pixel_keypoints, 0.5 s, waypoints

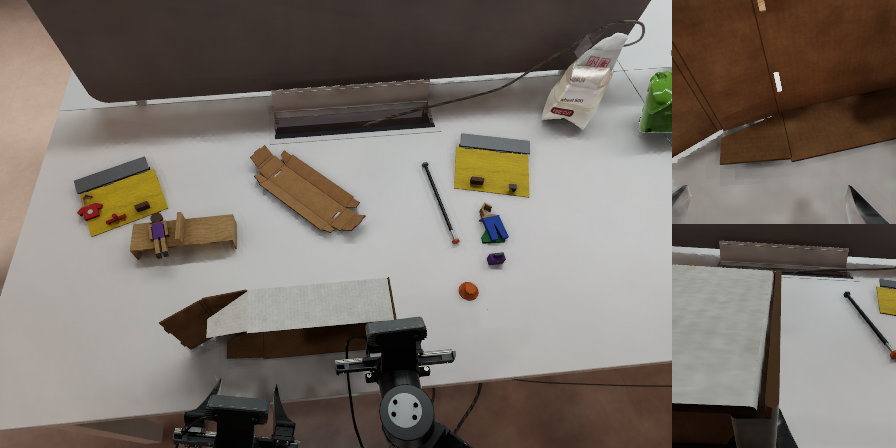R 78 143 670, -9 -74 67, 100 -8 5, 8. L -134 252 648, 2 -64 77, 99 14 9, 81. Camera 748, 0 -51 -86

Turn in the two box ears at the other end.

R564751500544638500556635500 L399871518441748513371759519
